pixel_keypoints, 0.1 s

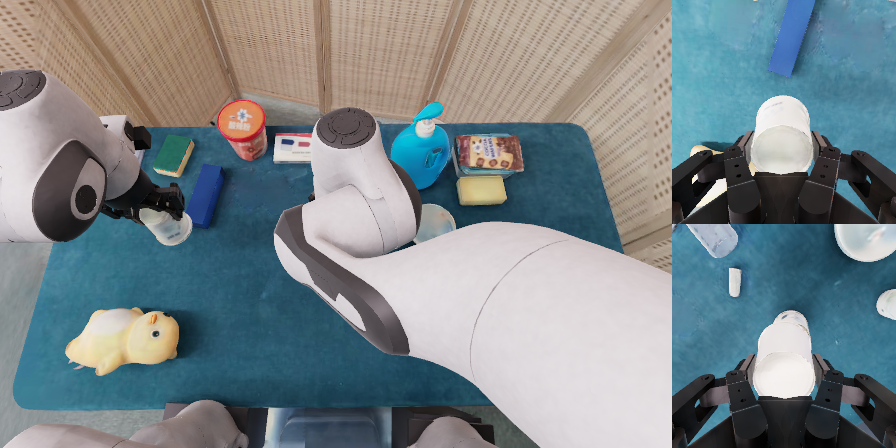R 11 14 716, 0 39 92, 79 56 -23, 56. L -327 -15 666, 0 37 93, 99 -13 5, 56. Camera 849, 0 -37 -93

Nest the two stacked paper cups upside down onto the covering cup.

R511480499494496503526534500 L288442500
